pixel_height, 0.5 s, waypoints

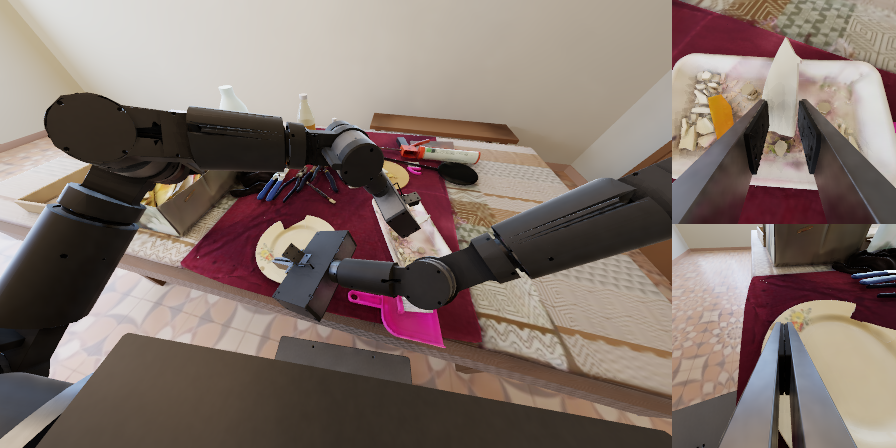R -124 374 211, -78 50 38, 43 -1 90, 0. L 193 372 332, 62 78 12, 19 0 -98, 23. Base. Head 9 49. Camera 438, 0 75 66, 100 0 0

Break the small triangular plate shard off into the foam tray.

R280264064500500500500 L407231032500500500495 B500500500 E500500
